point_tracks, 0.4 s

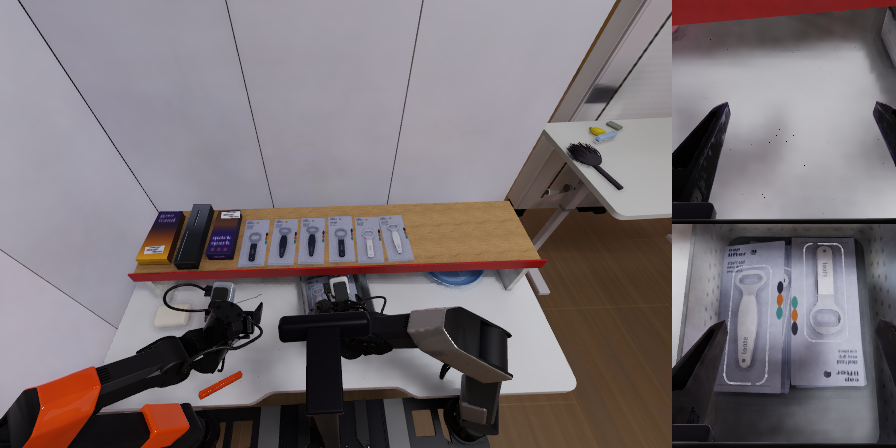R 5 200 804, -14 -23 96, 98 -14 11, 92. L -231 197 753, 5 -25 97, 100 3 -4, 92. Camera 840, -1 -64 -77
0: (345.8, 325.6, 0.689)
1: (316.9, 304.1, 0.799)
2: (359.0, 296.8, 0.810)
10: (221.5, 333.7, 0.637)
11: (264.1, 305.8, 0.751)
12: (219.1, 303.8, 0.756)

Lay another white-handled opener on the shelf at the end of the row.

0: (334.8, 321.0, 0.708)
1: (319.4, 307.9, 0.823)
2: (337.9, 303.5, 0.830)
10: (221.5, 333.7, 0.637)
11: (264.4, 305.7, 0.751)
12: (218.9, 303.7, 0.756)
